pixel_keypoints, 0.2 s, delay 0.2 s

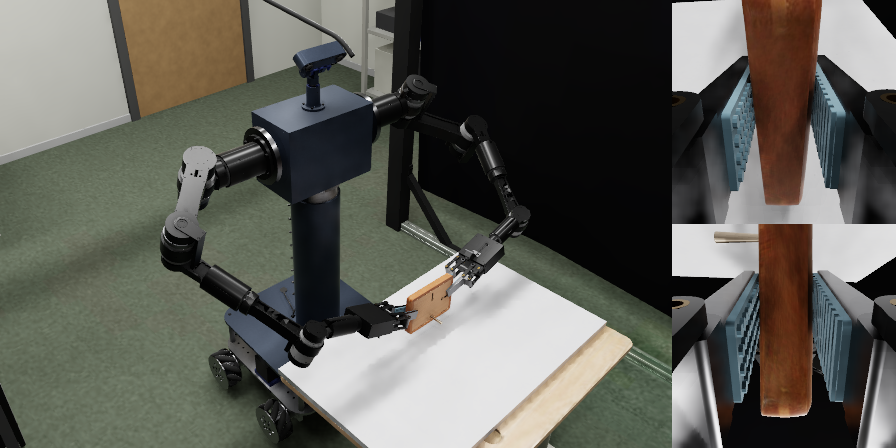R 194 237 1771, 70 -3 71, -67 -39 64, 21. L 311 181 1859, -71 60 -37, -67 -38 64, 21. Base. Camera 1317, 0 -83 -56

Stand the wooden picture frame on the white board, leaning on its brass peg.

R546648501577641506571634498 L639562499609598497614603505 B500500500
